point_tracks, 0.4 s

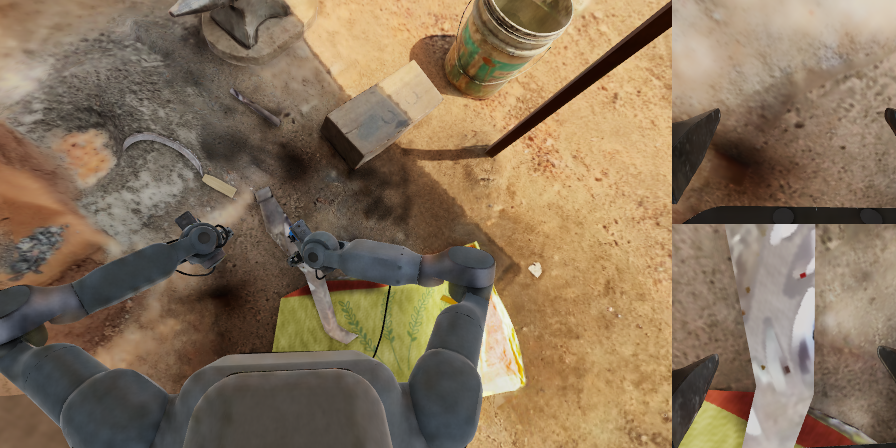R -101 86 1187, -20 7 98, 79 -57 21, 101. L -381 69 1108, -24 9 97, 76 -60 25, 101. Camera 1320, 10 -25 -96
0: (310.3, 249.9, 1.070)
1: (290.4, 260.9, 1.175)
2: (320.1, 239.3, 1.200)
10: (208.7, 244.9, 0.992)
11: (229.0, 234.3, 1.123)
12: (196.0, 258.6, 1.093)

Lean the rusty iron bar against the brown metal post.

0: (306.4, 249.3, 1.076)
1: (288.0, 261.8, 1.181)
2: (317.2, 239.7, 1.206)
10: (208.9, 245.0, 0.991)
11: (229.3, 234.3, 1.122)
12: (196.1, 258.7, 1.093)
